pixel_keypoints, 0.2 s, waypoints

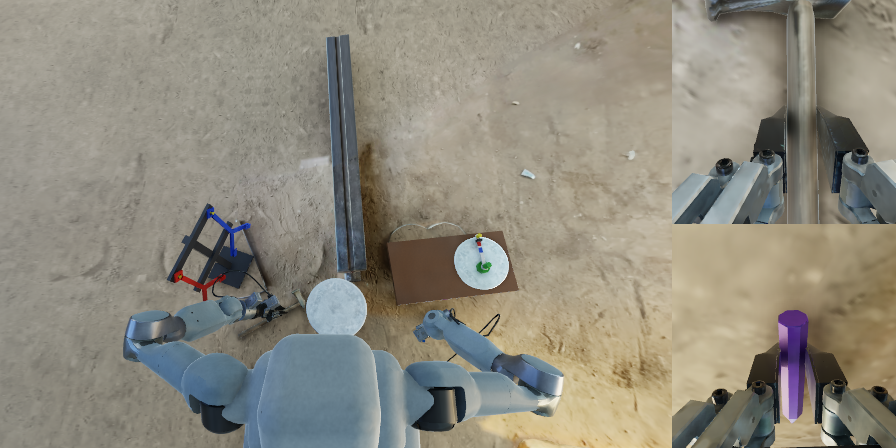R 422 407 1440, 26 21 94, -50 -81 31, 16. L -221 376 1475, 58 21 79, 47 70 -53, 18. Camera 1516, -1 -36 -93

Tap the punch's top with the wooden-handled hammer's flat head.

R599646504600647506597641502 L429629500450632503449627497
